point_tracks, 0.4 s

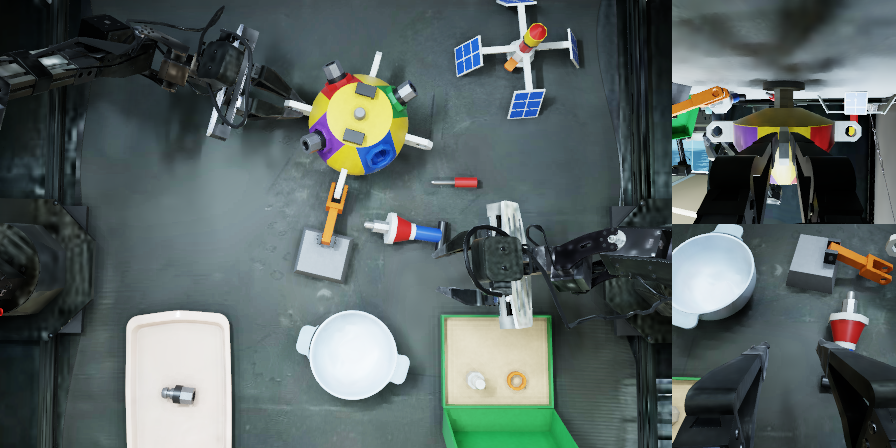R 139 63 800, -78 14 62, -6 -99 15, 36. L -56 -162 858, 92 29 28, 28 -96 7, 8. Camera 907, -1 -8 -100
0: (532.7, 262.7, 0.726)
1: (444.8, 293.7, 0.796)
2: (441.0, 250.8, 0.804)
10: (212.4, 76.9, 0.825)
11: (298.9, 98.2, 0.859)
12: (293.2, 117.1, 0.857)

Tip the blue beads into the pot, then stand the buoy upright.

0: (564.0, 208.6, 0.768)
1: (466.2, 222.9, 0.814)
2: (470.1, 185.9, 0.822)
10: (212.5, 76.9, 0.825)
11: (298.1, 101.0, 0.859)
12: (294.0, 114.5, 0.857)
